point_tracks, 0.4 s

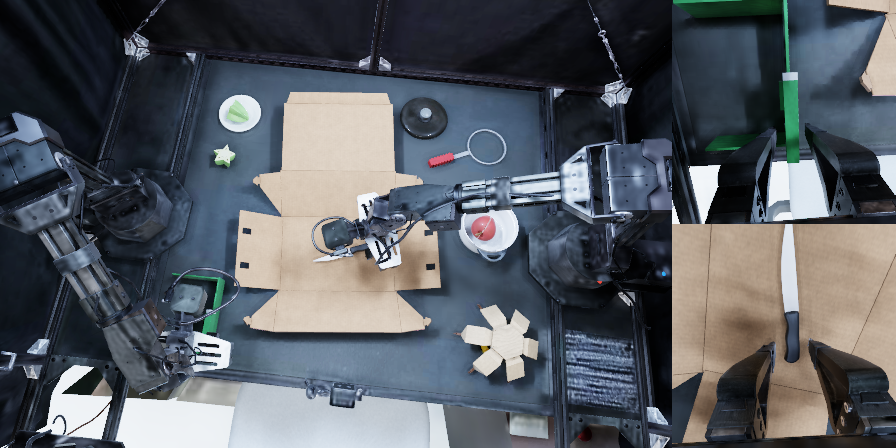R 64 46 896, -21 34 92, -27 -92 28, 31. L -250 224 804, 1 6 100, 100 10 -2, 29. Camera 897, 1 -29 -96
0: (383.6, 227.1, 0.786)
1: (369.5, 257.1, 0.889)
2: (362.6, 234.6, 0.903)
10: (181.0, 357.8, 0.684)
11: (217.6, 342.7, 0.803)
12: (192.2, 340.2, 0.804)

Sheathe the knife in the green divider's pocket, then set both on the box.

0: (383.6, 227.8, 0.791)
1: (368.1, 250.6, 0.899)
2: (365.3, 241.8, 0.905)
10: (180.8, 356.8, 0.687)
11: (209.6, 340.6, 0.807)
12: (199.2, 339.5, 0.807)
